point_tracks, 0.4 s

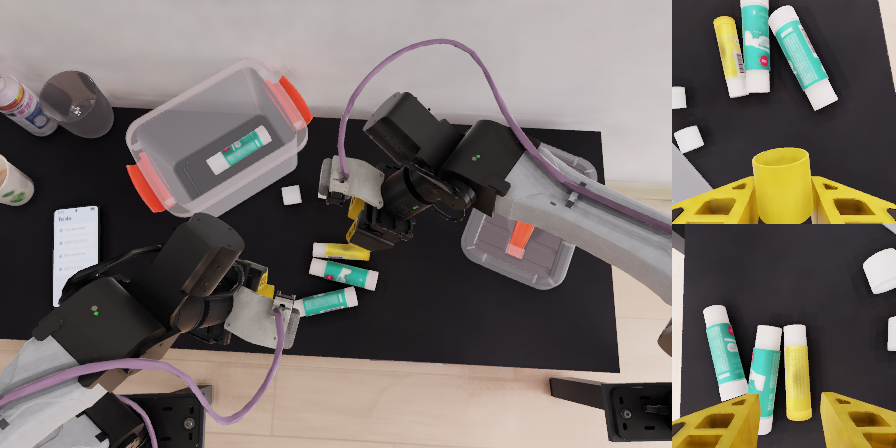R 27 1 680, -57 38 73, 8 -86 51, 31. L -105 88 635, 39 4 92, -25 97 7, 24. Camera 771, 0 -23 -97
0: (414.8, 187.7, 0.592)
1: (354.3, 240.6, 0.667)
2: (356.6, 209.3, 0.692)
10: (194.7, 302.0, 0.524)
11: (251.2, 307.9, 0.636)
12: (259.2, 275.9, 0.633)

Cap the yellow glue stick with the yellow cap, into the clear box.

0: (414.4, 185.1, 0.611)
1: (372.7, 245.4, 0.693)
2: (373.3, 215.2, 0.720)
10: (194.7, 301.0, 0.522)
11: (254.0, 297.3, 0.633)
12: (257.6, 282.6, 0.632)
